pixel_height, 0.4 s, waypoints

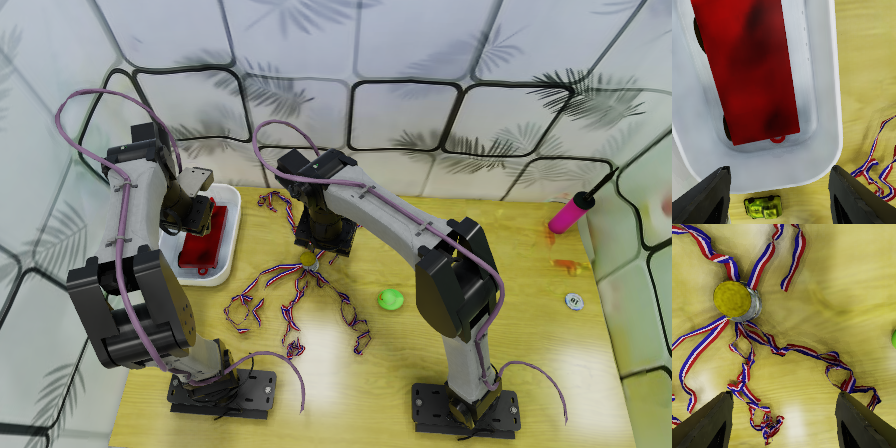R -6 743 356, 1 100 -2, 97 -1 -26, 53. L -271 720 394, 4 99 12, 98 -1 -21, 51. Camera 879, 1 87 49, 100 -2 0

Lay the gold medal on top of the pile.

R329248146501498500501 L194226159500500500501
